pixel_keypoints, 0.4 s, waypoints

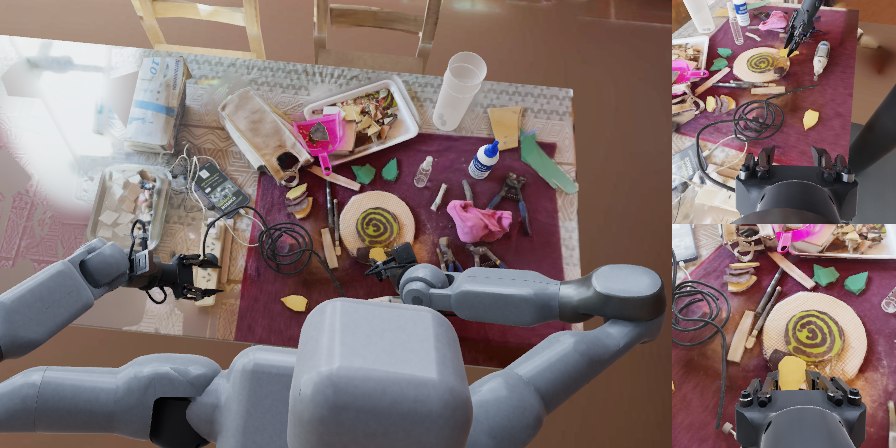R 108 83 1352, -23 -14 96, 90 -42 15, 38. L -266 125 1228, 63 14 77, 17 94 -31, 55. Camera 1380, 2 -31 -95

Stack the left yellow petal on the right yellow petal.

R528582480503578478508568476 L339577500385608499382556501
